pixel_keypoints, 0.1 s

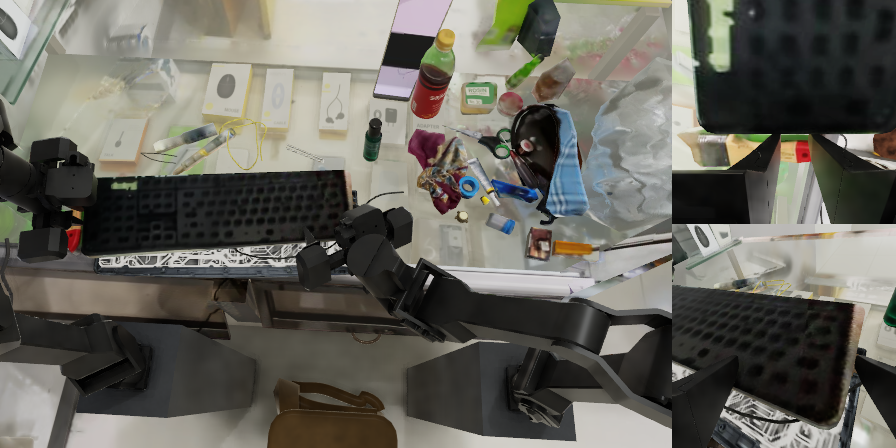R -6 -3 752, -51 -54 67, 86 -37 35, 86. L -412 -14 766, 12 33 94, 10 94 -34, 21. Camera 785, 1 -34 -94

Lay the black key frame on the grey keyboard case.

R537572494465524492519485493 L194444502248505502250473500
